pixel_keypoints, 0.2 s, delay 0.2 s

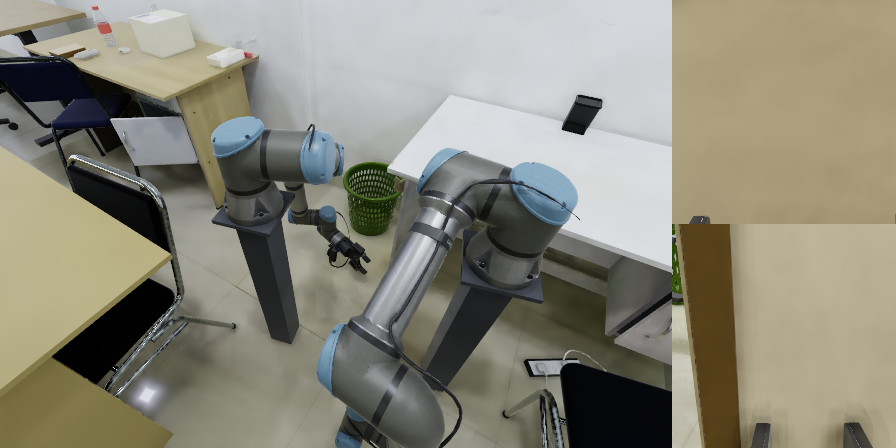R 152 490 1165, 40 -46 80, 91 30 -29, 39. L 140 195 1425, 64 61 -47, -9 67 74, 88. Camera 1314, 0 -70 -72

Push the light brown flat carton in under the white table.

R537704557538661553555671551 L514540500530576500533555500
